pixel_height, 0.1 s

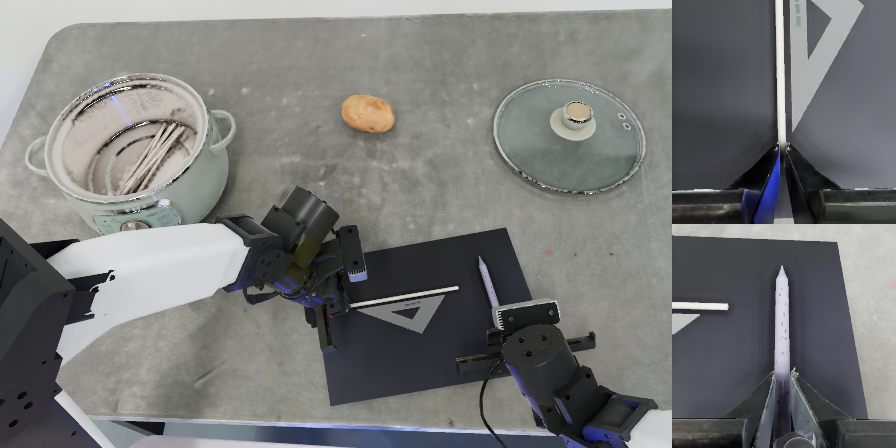R 178 702 238, -11 67 73, 99 -1 15, 9. L -35 704 272, 41 91 5, 15 -1 -99, 3. Camera 720, -6 87 49, 100 7 0

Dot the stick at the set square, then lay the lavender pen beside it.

R503323018500500500515 L344304016500500500513
